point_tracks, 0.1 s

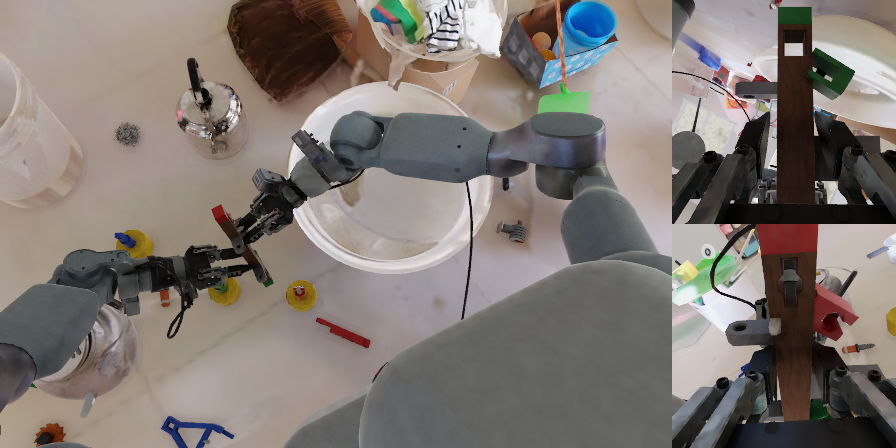R -188 29 920, -77 63 13, -42 -65 63, 28. L -178 73 970, 89 -11 45, -40 -65 64, 37. Camera 1198, 0 -31 -95
0: (285.0, 199.1, 0.904)
1: (241.9, 247.4, 0.905)
2: (234.5, 230.6, 0.935)
10: (187.1, 268.8, 0.916)
11: (244.0, 250.4, 0.988)
12: (252.0, 270.1, 0.951)

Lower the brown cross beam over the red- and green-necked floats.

0: (285.0, 199.1, 0.904)
1: (239.6, 242.2, 0.913)
2: (236.5, 235.3, 0.926)
10: (180.1, 269.3, 0.911)
11: (237.5, 250.4, 0.984)
12: (245.6, 270.6, 0.947)
